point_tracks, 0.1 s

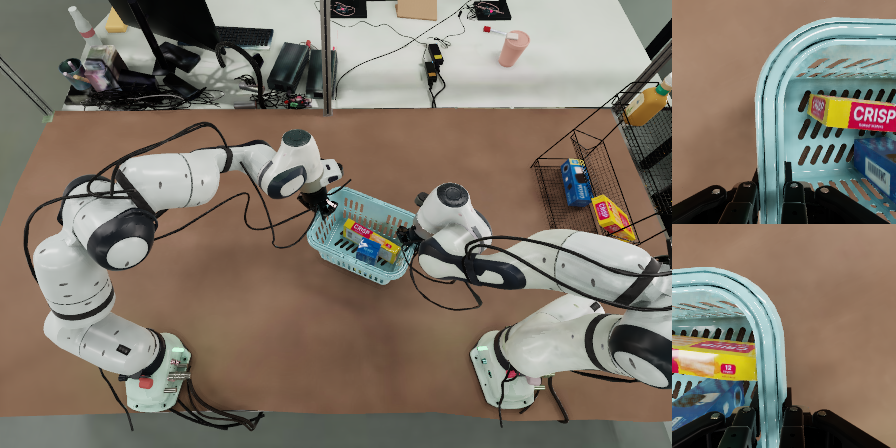R 229 77 1171, -10 41 91, 88 46 -11, 19. L -47 -29 1230, 14 52 84, 89 30 -33, 19. Camera 1258, 0 -44 -90
0: (422.7, 234.1, 1.062)
1: (405.1, 246.2, 1.173)
2: (416.5, 252.1, 1.169)
10: (314.4, 193.1, 1.129)
11: (326.7, 216.8, 1.224)
12: (316.0, 213.3, 1.237)

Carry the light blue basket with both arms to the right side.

0: (422.9, 233.7, 1.069)
1: (406.9, 246.1, 1.180)
2: (412.7, 249.1, 1.179)
10: (314.1, 190.8, 1.130)
11: (323.3, 212.5, 1.231)
12: (317.7, 210.7, 1.237)
